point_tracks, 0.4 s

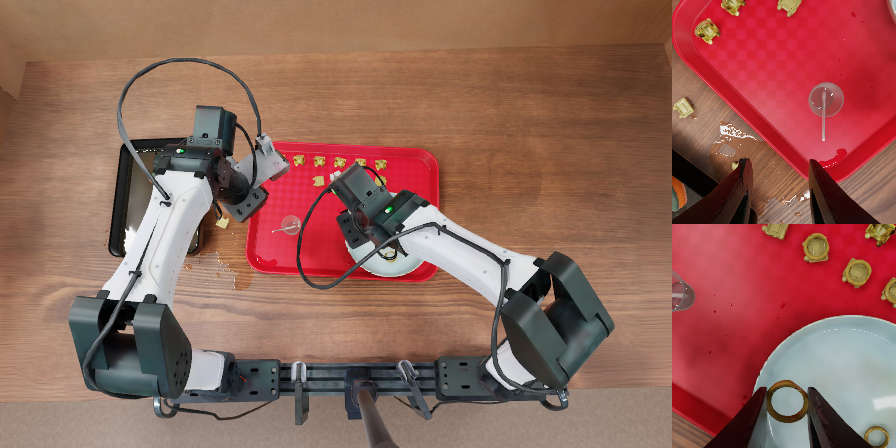R 41 -7 871, -17 -2 99, 88 -45 14, 24. L -152 -49 832, 20 11 97, 67 71 -21, 34. Camera 928, -1 -31 -95
0: (372.8, 221.5, 0.753)
1: (347.3, 225.4, 0.868)
2: (367.2, 215.3, 0.874)
10: (225.9, 184.9, 0.715)
11: (263.4, 207.7, 0.826)
12: (244.9, 187.2, 0.838)

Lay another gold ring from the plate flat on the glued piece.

0: (337.2, 169.3, 0.795)
1: (319.7, 184.1, 0.909)
2: (332.6, 174.8, 0.915)
10: (195.7, 153.2, 0.757)
11: (235.5, 168.5, 0.873)
12: (210.3, 159.5, 0.880)
